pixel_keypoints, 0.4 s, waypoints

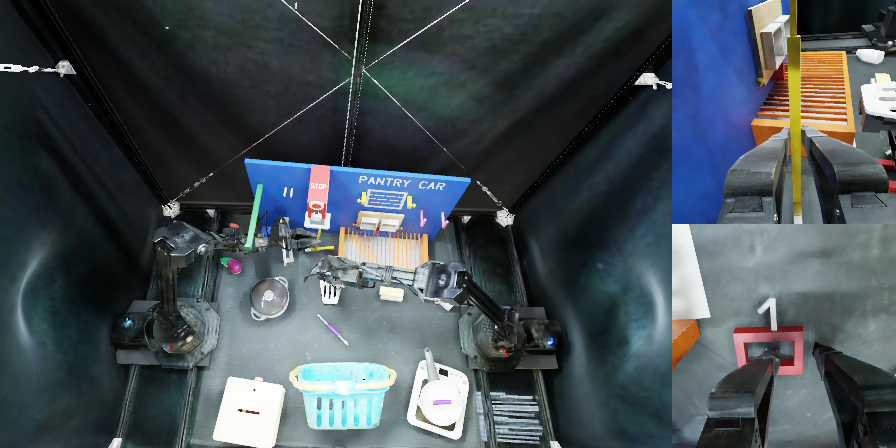R -17 213 1269, 4 46 89, -7 89 -45, 25. L -61 48 1238, 98 -8 19, 15 91 -39, 7. Camera 1244, 5 -44 -89

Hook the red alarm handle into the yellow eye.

R493579499495594495494603504 L443528500481527501480519498
